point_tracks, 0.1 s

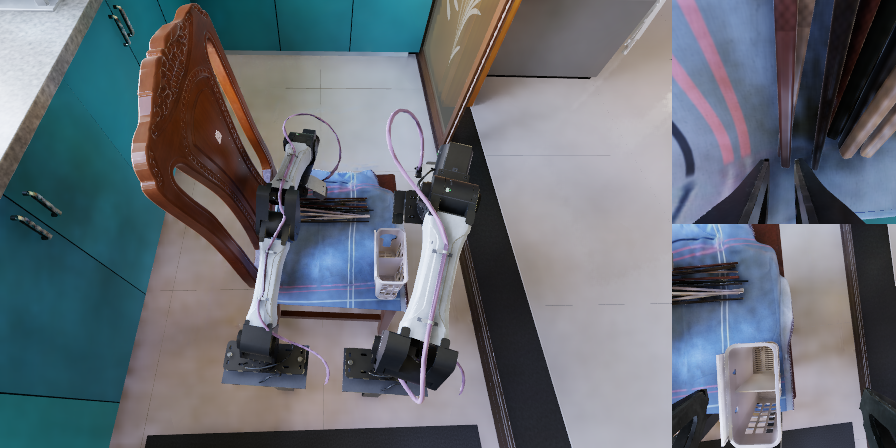R 190 -27 776, 4 4 100, 100 7 -4, 90. L -138 -91 1143, -27 49 83, -3 85 -52, 14. Camera 970, 0 -50 -87
0: (435.4, 206.9, 0.656)
1: (397.1, 210.0, 0.778)
2: (447.1, 213.5, 0.774)
10: (300.5, 173.4, 1.044)
11: (293.0, 200.3, 1.134)
12: (294.1, 191.6, 1.152)

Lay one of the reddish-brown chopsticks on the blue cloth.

10: (300.4, 173.2, 1.045)
11: (293.0, 199.9, 1.136)
12: (294.0, 191.3, 1.154)
